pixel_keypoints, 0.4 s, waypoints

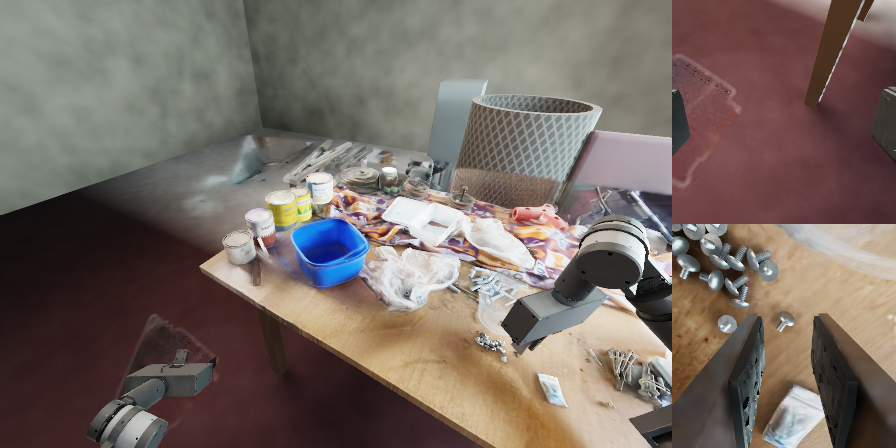R 395 252 573, -1 79 62, 96 -18 23, 20. L -390 388 764, 0 17 98, 100 -2 0, 86. Base. Camera 574, -1 -83 -55

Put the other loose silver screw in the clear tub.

R709641533675692528689685526 L336732500 B500500500
